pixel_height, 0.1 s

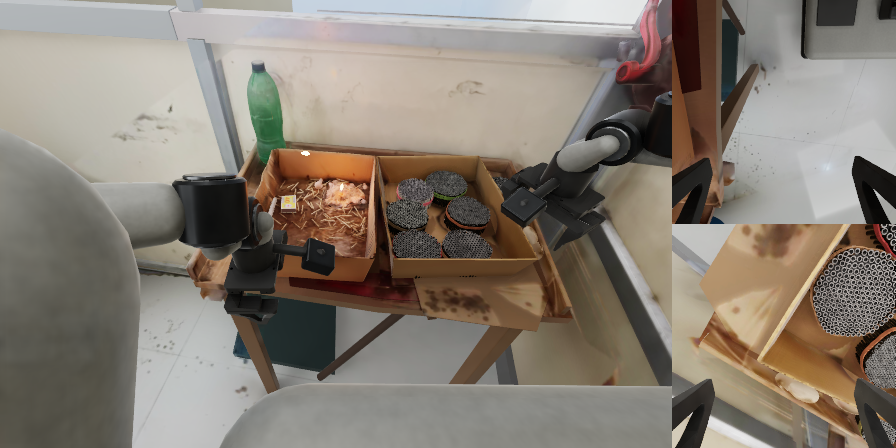R 334 409 383, 0 100 0, -53 0 85, 89. L -110 452 282, 1 100 -1, -1 -1 -100, 89. Base. Camera 572, 0 72 69, 100 0 0

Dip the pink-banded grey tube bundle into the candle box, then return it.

R534227163500500500499 L266293120 B507496512
